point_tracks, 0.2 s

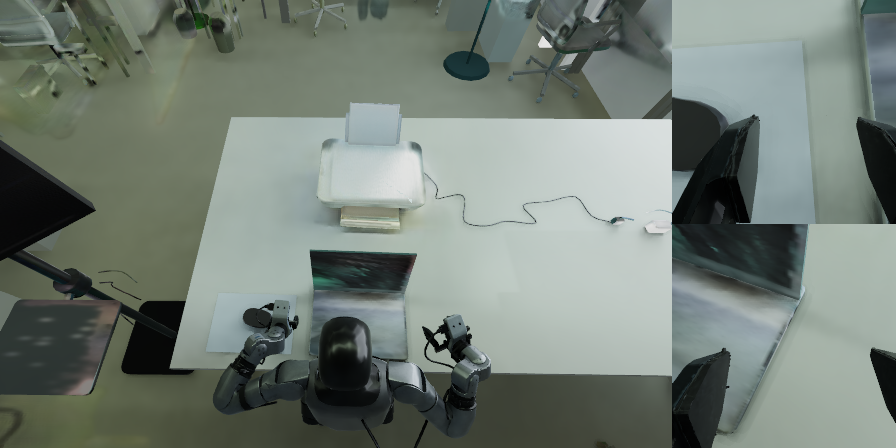R 306 303 999, -33 -33 88, 92 -30 23, 80. L -163 310 1105, 7 -15 99, 100 8 -6, 55. Camera 1204, -1 -51 -86
0: (463.8, 350.6, 0.893)
1: (422.9, 330.2, 0.988)
2: (451.1, 317.9, 1.011)
10: (278.4, 333.5, 0.987)
11: (298.4, 317.5, 1.103)
12: (276.2, 315.4, 1.107)

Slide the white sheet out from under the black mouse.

10: (280.2, 332.6, 0.989)
11: (298.7, 316.3, 1.105)
12: (278.2, 314.7, 1.109)
